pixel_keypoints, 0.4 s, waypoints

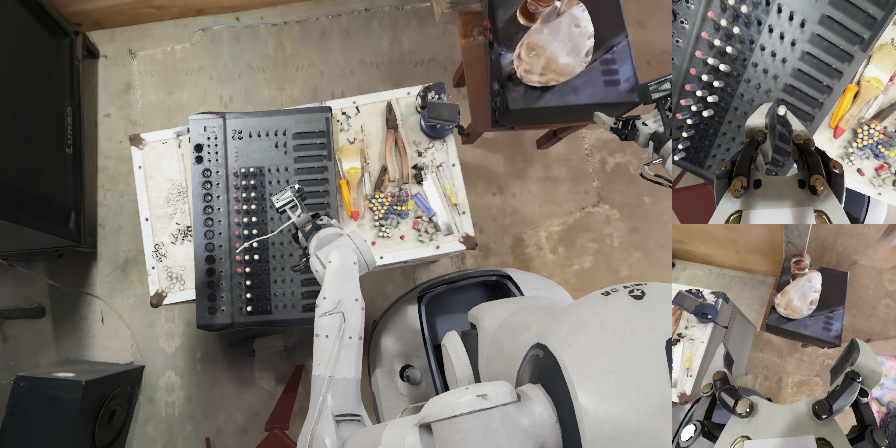R 561 -238 1078, -27 -70 66, 94 -34 3, 126. L -67 -10 1195, -33 -32 89, 83 -54 11, 8. Camera 1275, 0 -13 -99

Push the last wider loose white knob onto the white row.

L455569494435545492430557493
